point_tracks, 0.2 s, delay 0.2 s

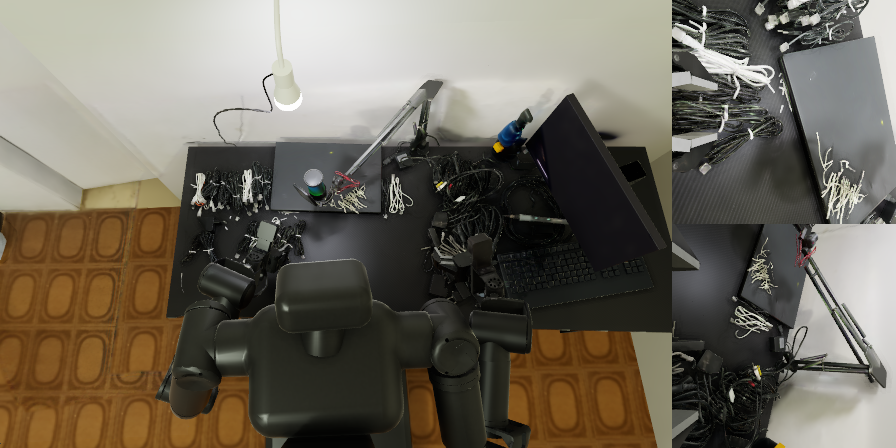R 307 45 1166, -23 -57 79, 95 -29 6, 107. L -176 70 1348, 22 -27 94, 93 34 -12, 40. Camera 1389, -1 -29 -96
0: (475.1, 270.9, 1.071)
1: (430.7, 248.2, 1.163)
2: (476.1, 233.9, 1.170)
10: (262.9, 261.0, 1.235)
11: (286.8, 250.6, 1.344)
12: (268.8, 243.8, 1.351)

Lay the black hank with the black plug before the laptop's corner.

10: (266.9, 258.8, 1.263)
11: (289.9, 248.8, 1.372)
12: (272.4, 242.1, 1.379)
